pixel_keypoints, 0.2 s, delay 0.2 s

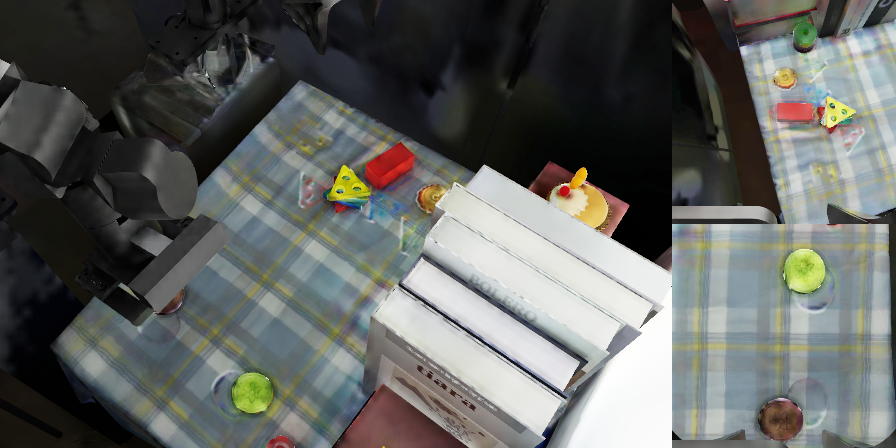R -204 65 695, 27 66 70, -60 68 -41, 67. L 9 -234 753, 35 80 50, -78 54 -32, 73. Camera 678, 0 -51 -86

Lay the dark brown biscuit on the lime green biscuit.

R266484522349545521293633519 L471102500475240500537188502
